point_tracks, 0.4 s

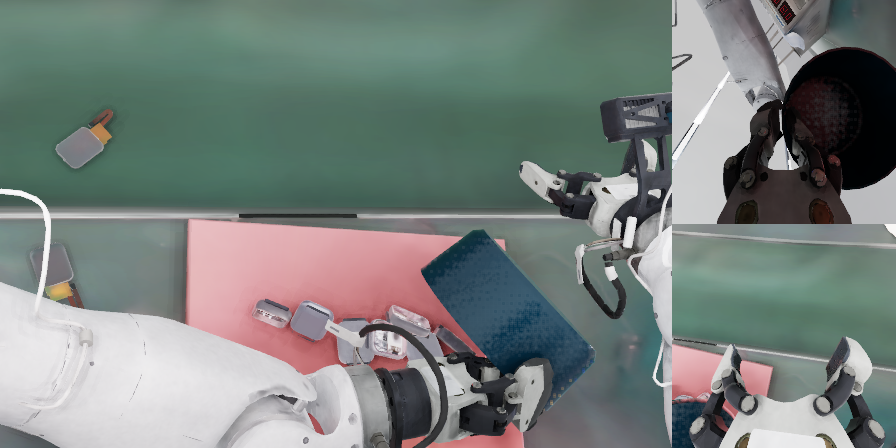R 253 -70 888, -32 -57 76, 94 -13 30, 120. L 175 137 726, 95 -9 30, -31 -37 87, 5. Camera 874, 23 -33 -92
0: (640.5, 222.9, 0.797)
1: (515.3, 166.1, 0.866)
2: (628.2, 151.8, 0.909)
10: (408.9, 402.5, 0.691)
11: (528.7, 373.2, 0.737)
12: (543.9, 388.9, 0.715)

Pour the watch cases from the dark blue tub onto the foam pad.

10: (376.6, 399.5, 0.672)
11: (501.2, 362.0, 0.717)
12: (513.4, 370.9, 0.699)
